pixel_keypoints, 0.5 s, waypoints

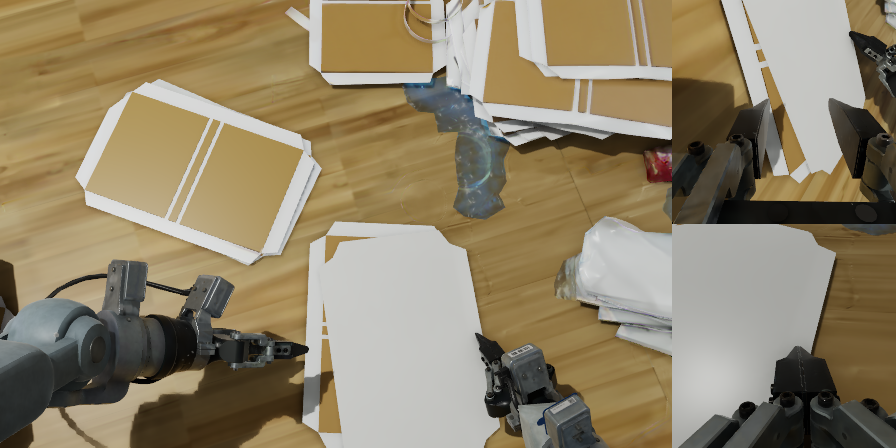R 181 145 1217, -36 -51 78, 90 -41 14, 0. L -55 147 1145, 76 9 65, 65 1 -76, 39. Camera 1209, 0 -33 -95

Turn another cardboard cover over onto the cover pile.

R691769502637682503651672503 L395703533498692515473710519
